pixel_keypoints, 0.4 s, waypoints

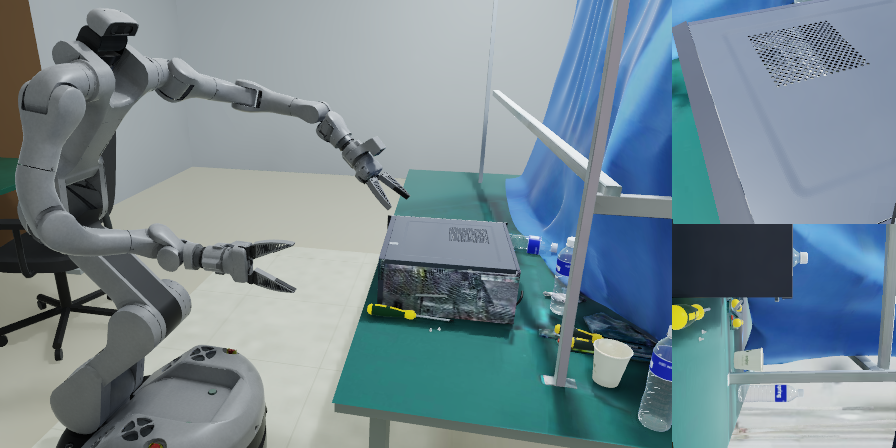R -116 112 1324, 97 9 -25, 0 -94 -35, 119. L 197 -74 1638, 64 75 -17, -54 29 -79, 119. Base. Camera 703, 0 -94 -34

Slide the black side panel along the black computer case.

R413557500457602501455525499 L537425500551474500570458500 B519499506
